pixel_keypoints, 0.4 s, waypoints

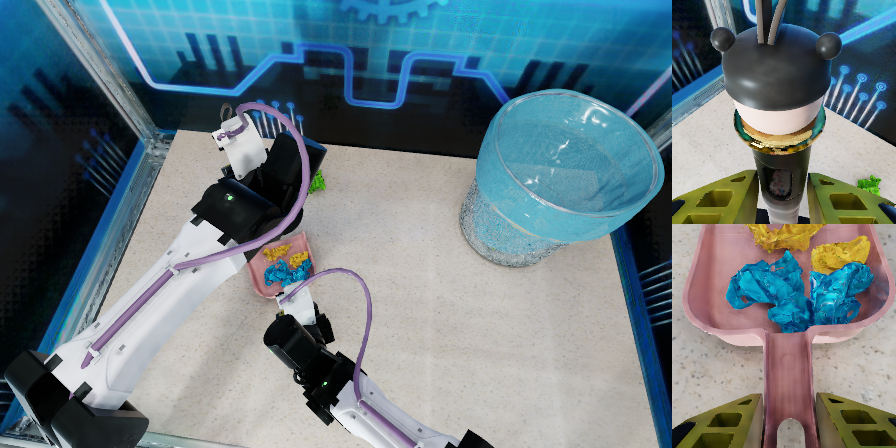R -80 175 728, -28 -31 91, 94 -29 19, 24. L -151 -98 607, -43 -47 77, 86 -47 20, 23. Camera 763, -1 -45 -89

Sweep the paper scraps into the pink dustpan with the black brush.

R479707474461630463471626455 L446425545428375523417382530
